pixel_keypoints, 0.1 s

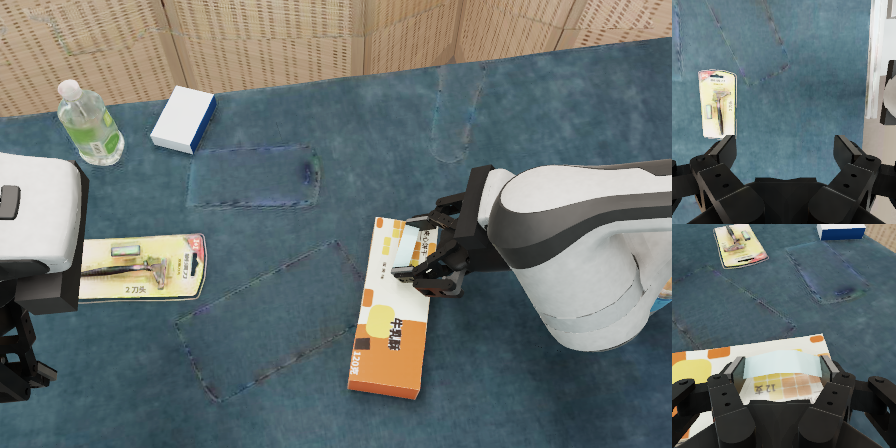R 96 32 793, -70 11 71, 31 -85 44, 63. L -233 77 496, 1 45 89, 10 89 -45, 85. Camera 801, 0 -45 -89

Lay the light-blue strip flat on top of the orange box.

R651536506568570518576526495 L139555500
